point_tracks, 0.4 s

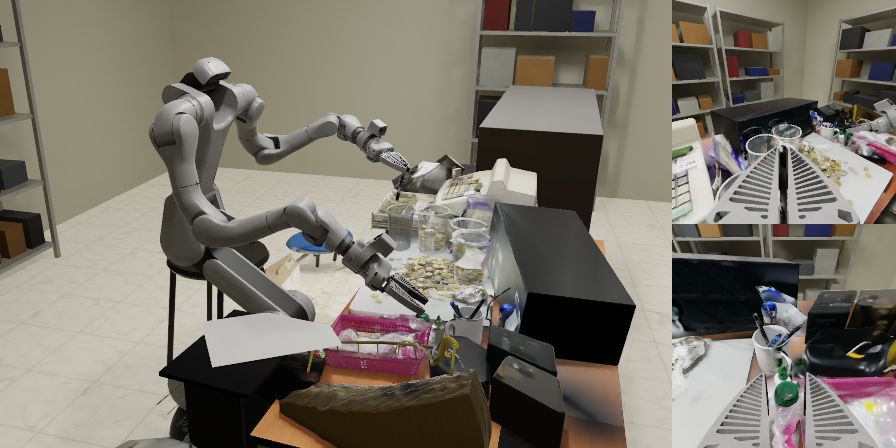R 223 212 1636, 79 61 -2, -28 33 -90, 49. L 237 -189 2117, 58 52 -63, -80 20 -57, 8. Camera 840, 0 -94 -34
0: (384.6, 276.5, 1.638)
1: (422.6, 298.6, 1.667)
2: (418.6, 310.4, 1.605)
10: (383.3, 152.9, 2.192)
11: (402.2, 169.4, 2.109)
12: (408.4, 168.1, 2.125)

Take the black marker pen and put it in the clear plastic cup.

0: (387.0, 283.9, 1.641)
1: (424.9, 305.7, 1.671)
2: (421.0, 317.9, 1.608)
10: (382.8, 168.1, 2.211)
11: (402.4, 184.8, 2.130)
12: (406.7, 183.9, 2.141)
